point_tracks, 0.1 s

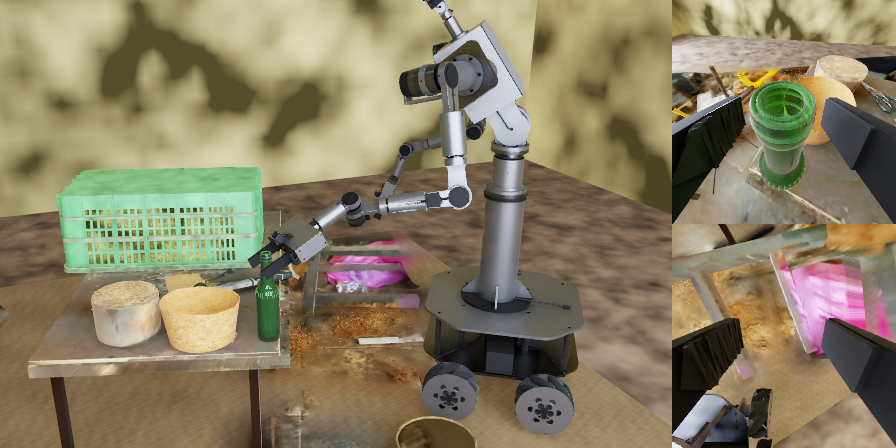R 186 -48 2865, -33 86 40, 24 -34 91, 72. L -189 108 1704, -77 58 -26, -50 -30 81, 72. Base. Camera 890, 0 -94 -34
0: (390.0, 187.9, 2.817)
1: (377.8, 216.3, 2.823)
2: (381.8, 209.3, 2.907)
10: (298.5, 239.1, 1.736)
11: (253.7, 260.7, 1.741)
12: (268.6, 273.4, 1.667)
base: (0.000, 0.000, 0.000)

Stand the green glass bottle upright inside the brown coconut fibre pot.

10: (298.4, 239.0, 1.735)
11: (256.8, 263.3, 1.725)
12: (265.2, 270.5, 1.683)
